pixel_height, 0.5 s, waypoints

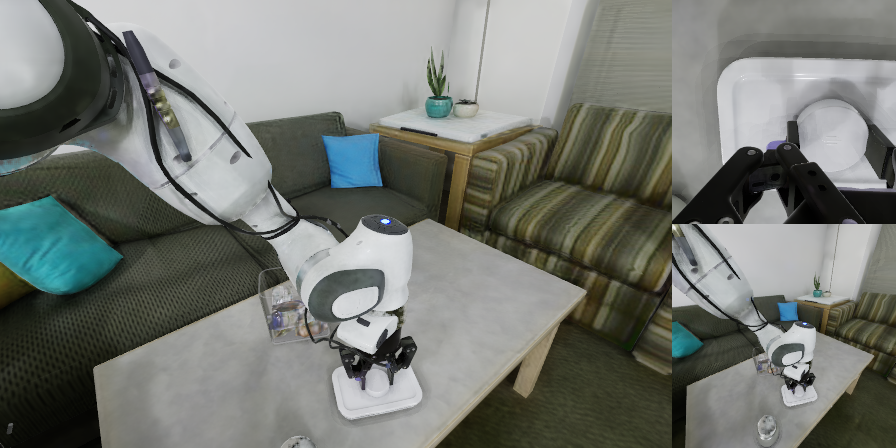R 63 576 420, -1 100 1, 98 1 18, 51. Camera 616, -1 48 88, 100 2 0

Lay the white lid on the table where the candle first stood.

R376380041500500500533
